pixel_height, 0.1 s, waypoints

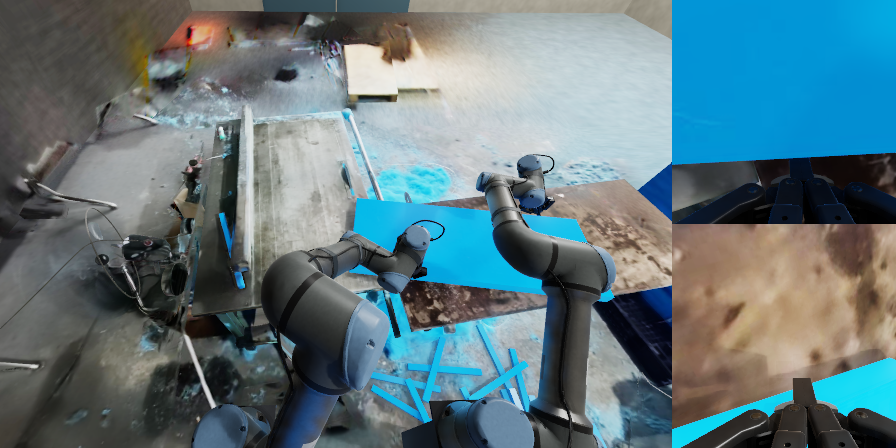R 880 962 827, 54 84 -8, 83 -55 -10, 0. L 267 966 520, 12 99 12, 99 -10 -13, 1. Camera 997, 1 78 62, 100 -1 0

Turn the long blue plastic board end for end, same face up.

R550224037500519507500 L399266031501518505499
